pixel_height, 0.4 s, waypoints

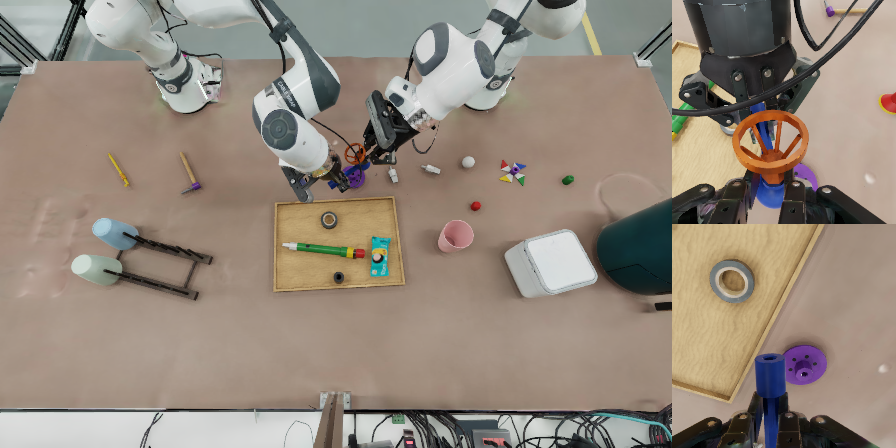R 3 782 425, 32 92 23, -52 -3 85, 14. L 59 723 453, -57 82 -7, -28 -12 95, 21. Camera 933, -2 94 34, 100 2 0

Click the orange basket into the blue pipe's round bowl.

R343177154500500500486 L364156212500501500513
